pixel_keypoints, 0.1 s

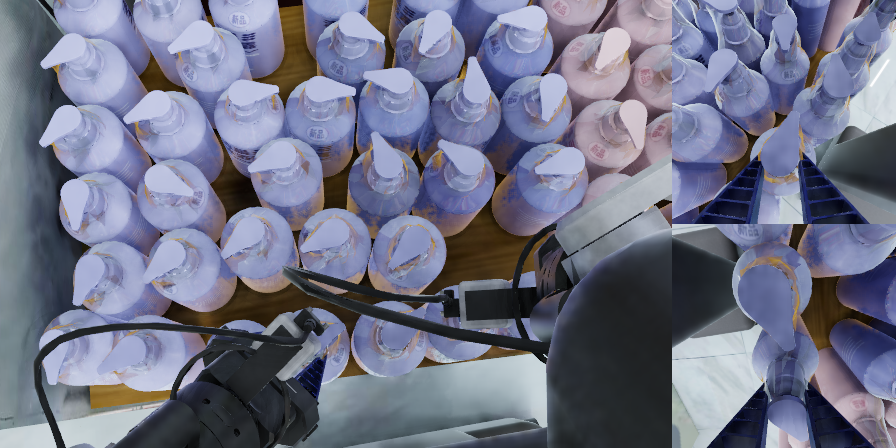R 219 83 781, -1 19 98, -5 -98 19, 32. L -26 121 773, 49 -35 80, 72 68 -14, 32. Camera 978, 0 -20 -98

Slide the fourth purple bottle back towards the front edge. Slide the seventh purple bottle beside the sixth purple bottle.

R751606507714638509712609502 L405774505481688508467668502
